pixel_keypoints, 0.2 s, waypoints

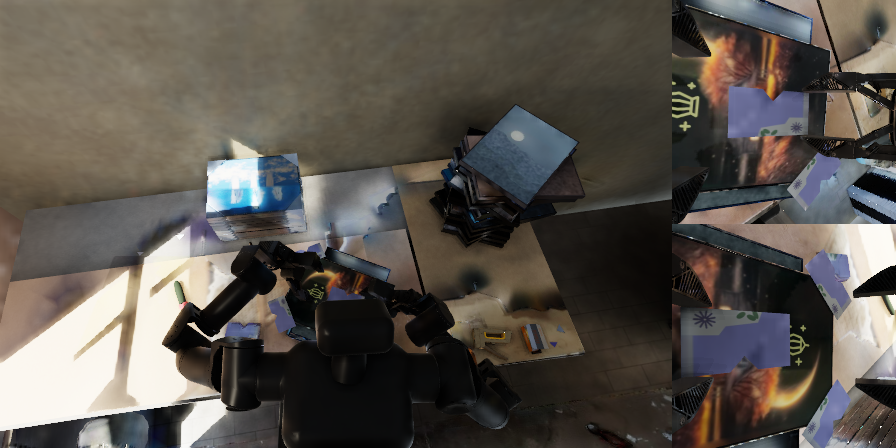R 82 274 1372, -62 17 76, 32 -84 44, 63. L -60 211 1350, 53 54 66, -29 84 -45, 93. Camera 1538, 1 -46 -89

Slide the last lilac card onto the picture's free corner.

R548617500520633502527604498 L461568500477618498488568501
